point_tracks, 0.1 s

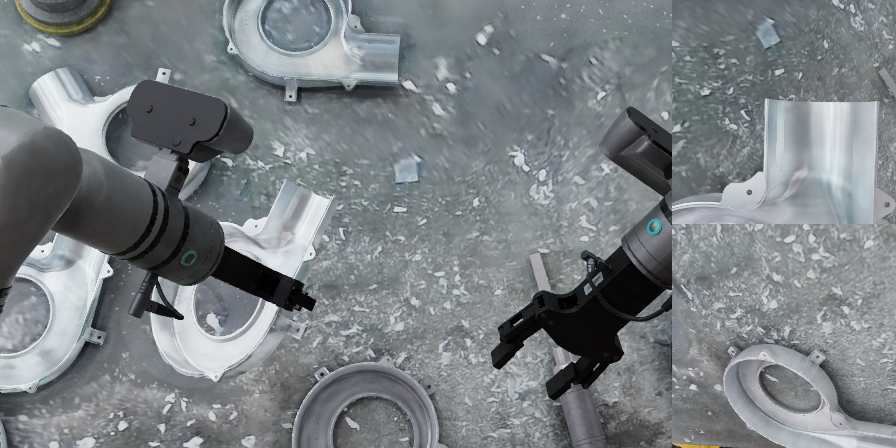R 170 122 806, -56 67 48, 83 47 30, 57. L -39 62 811, 50 32 81, 76 27 -58, 5. Camera 948, 0 -30 -95
0: (634.5, 275.6, 0.748)
1: (499.7, 346.8, 0.794)
2: (568.7, 385.3, 0.818)
10: (206.2, 255.5, 0.715)
11: (301.6, 301.0, 0.804)
12: (280.5, 291.9, 0.819)

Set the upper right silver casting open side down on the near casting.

0: (625.5, 266.6, 0.751)
1: (476.4, 319.9, 0.773)
2: (532.9, 382.1, 0.794)
10: (178.5, 248.8, 0.703)
11: (298.5, 287.9, 0.779)
12: (282.9, 283.5, 0.793)
